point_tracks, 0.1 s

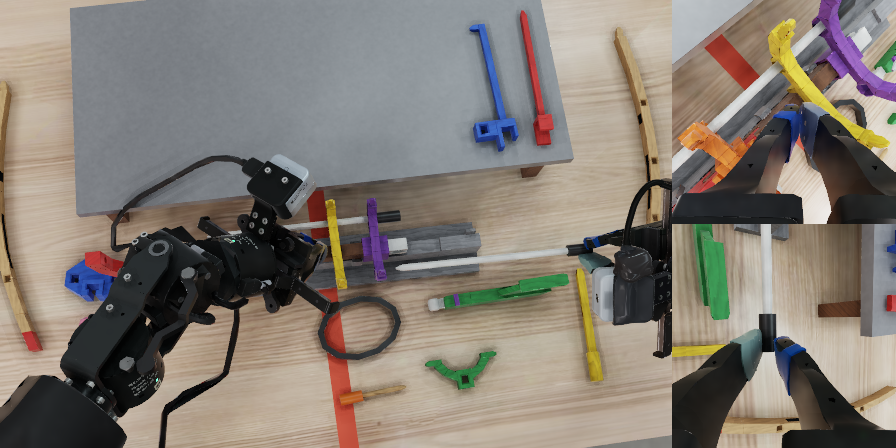R 250 26 771, -55 -19 81, -7 -96 -27, 10. L -18 27 774, 57 -7 82, 75 45 -48, 0. Camera 824, 0 -26 -97
0: (703.8, 280.8, 0.674)
1: (589.7, 265.0, 0.775)
2: (590.3, 235.8, 0.767)
10: (236.2, 266.1, 0.676)
11: (325.7, 256.5, 0.770)
12: (310.7, 247.1, 0.779)

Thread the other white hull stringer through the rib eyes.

0: (696.4, 281.8, 0.679)
1: (584.8, 260.4, 0.779)
2: (585.2, 241.3, 0.774)
10: (236.1, 266.2, 0.677)
11: (325.6, 256.6, 0.770)
12: (310.7, 247.2, 0.779)
